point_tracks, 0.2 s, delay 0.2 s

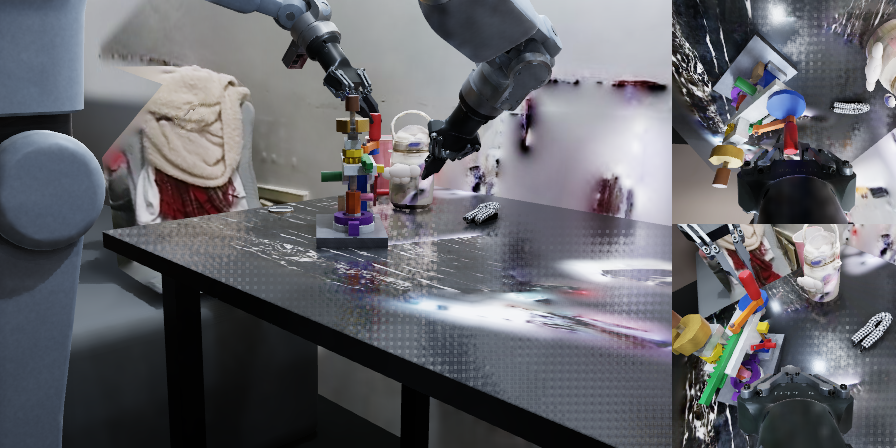R 150 -83 1262, -38 57 73, 93 21 31, 0. L 68 -191 1351, 50 80 -33, 69 -15 71, 22. Camera 304, 0 -98 -22
0: (459.7, 128.5, 1.174)
1: (419.1, 173.8, 1.259)
2: (429.6, 176.5, 1.266)
10: (340.1, 70.7, 1.390)
11: (380.9, 118.4, 1.365)
12: (365.8, 119.4, 1.336)

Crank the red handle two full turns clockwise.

0: (460.9, 130.6, 1.172)
1: (420.6, 176.3, 1.256)
2: (431.1, 179.1, 1.262)
10: (327.0, 71.2, 1.380)
11: (363.4, 119.7, 1.346)
12: (355.9, 120.1, 1.332)
